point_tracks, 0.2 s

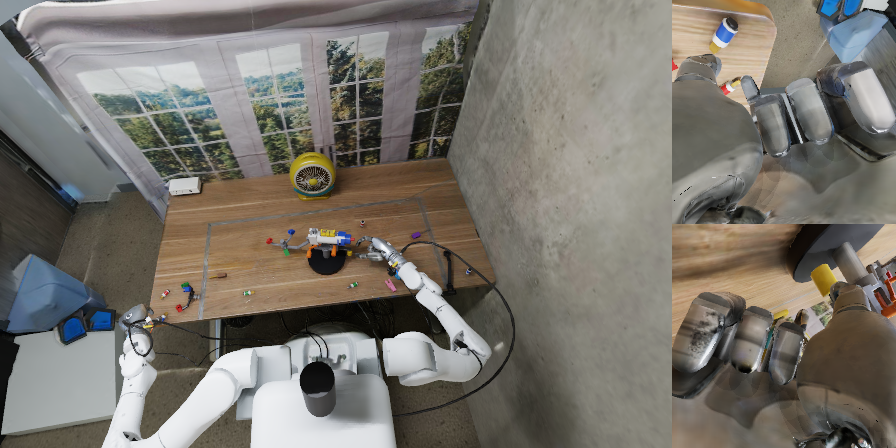R 94 111 1488, -82 25 52, -10 83 -55, 33, tips -38 -144 238, -37 -188 239, -11 -149 138, 8 -150 135, 27 -154 126. L -706 359 1371, 3 34 94, -86 -47 20, 25, tips -53 150 232, -51 182 232, -27 152 133, -6 155 129, 17 164 122. Camera 1406, -1 -55 -84
0: (383.1, 244.0, 1.426)
1: (358.4, 244.8, 1.502)
2: (357.6, 255.6, 1.473)
3: (-0.038, -0.144, 0.238)
4: (-0.037, -0.188, 0.239)
5: (-0.011, -0.149, 0.138)
6: (0.008, -0.150, 0.135)
7: (0.027, -0.154, 0.126)
10: (138.2, 312.5, 1.258)
11: (151.0, 312.7, 1.375)
12: (159.7, 318.7, 1.367)
13: (-0.053, 0.150, 0.232)
14: (-0.051, 0.182, 0.232)
15: (-0.027, 0.152, 0.133)
16: (-0.006, 0.155, 0.129)
17: (0.017, 0.164, 0.122)

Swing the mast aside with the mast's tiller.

0: (383.1, 244.0, 1.426)
1: (358.4, 244.9, 1.502)
2: (357.6, 255.5, 1.474)
10: (137.4, 314.2, 1.261)
11: (149.6, 314.4, 1.378)
12: (159.0, 320.6, 1.369)
